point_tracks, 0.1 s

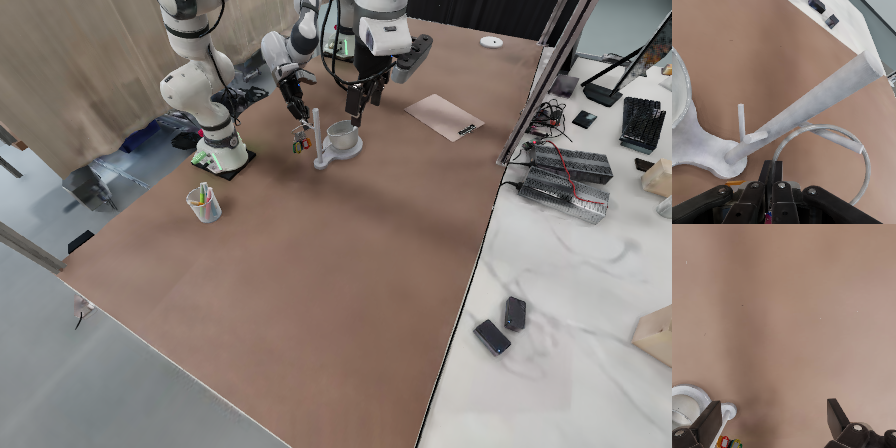R 67 -248 693, -3 56 83, -52 70 -49, 88. L -112 -368 1148, 39 92 6, -39 22 -89, 4. Camera 868, -2 -59 -81
0: (372.6, 62.6, 0.593)
1: (376.4, 103.2, 0.719)
2: (353.8, 127.9, 0.667)
10: (293.7, 96.4, 1.141)
11: (304.7, 126.2, 1.137)
12: (307.8, 126.6, 1.159)

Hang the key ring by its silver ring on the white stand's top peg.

10: (293.9, 96.2, 1.141)
11: (304.9, 125.9, 1.137)
12: (307.5, 126.3, 1.155)
